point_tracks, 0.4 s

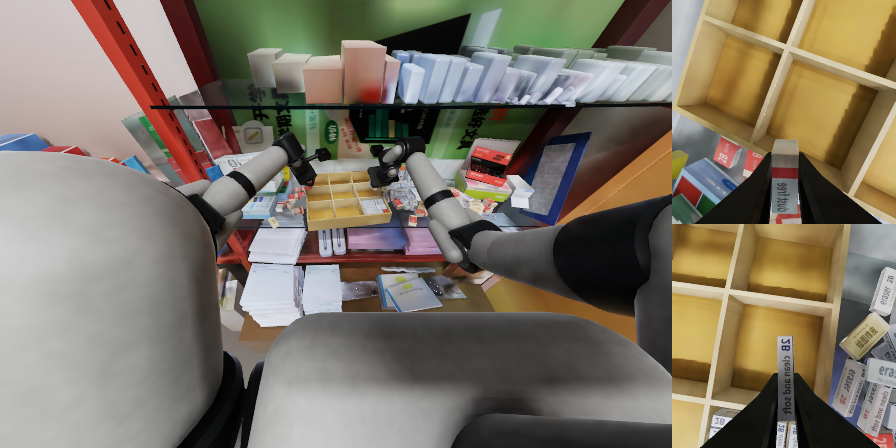R 148 -155 727, -18 17 97, 96 -19 21, 10. L -98 -159 718, 21 32 92, 48 79 -38, 16. Base. Camera 512, 0 -69 -72
0: (388.2, 170.3, 0.611)
1: (370.7, 184.6, 0.724)
2: (377.8, 183.5, 0.731)
10: (297.7, 162.9, 0.607)
11: (312.5, 185.7, 0.711)
12: (308.3, 179.0, 0.725)
base: (0.000, 0.000, 0.000)

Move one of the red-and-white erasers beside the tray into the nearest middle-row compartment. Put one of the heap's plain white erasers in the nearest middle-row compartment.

0: (374.3, 169.2, 0.627)
1: (359.8, 182.9, 0.741)
2: (365.2, 182.0, 0.746)
10: (308.4, 166.9, 0.628)
11: (321.4, 187.3, 0.734)
12: (318.0, 182.1, 0.745)
base: (0.000, 0.000, 0.001)
